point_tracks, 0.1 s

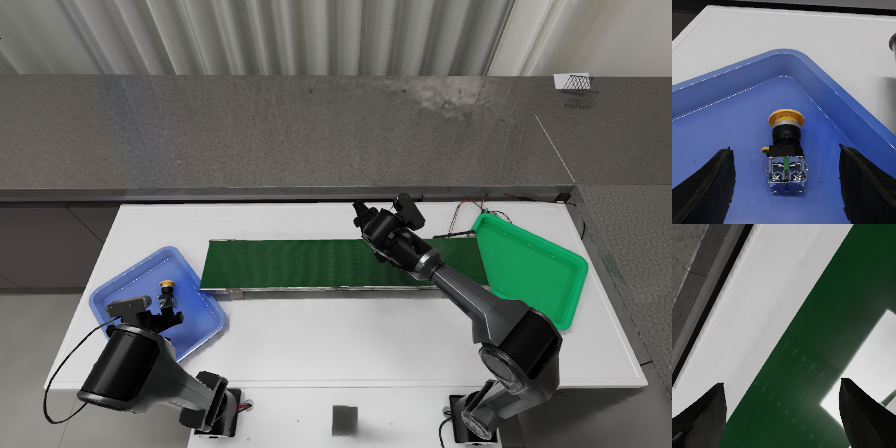R 87 21 815, 2 4 100, 55 84 -4, 62. L -438 192 853, -19 -44 88, 98 -17 13, 58. Camera 907, -1 -57 -82
0: (379.3, 232.7, 0.695)
1: (364.2, 218.4, 0.817)
2: (383.8, 248.2, 0.813)
10: (139.1, 340.0, 0.747)
11: (170.7, 300.6, 0.858)
12: (136.6, 307.0, 0.848)

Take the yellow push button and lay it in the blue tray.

done
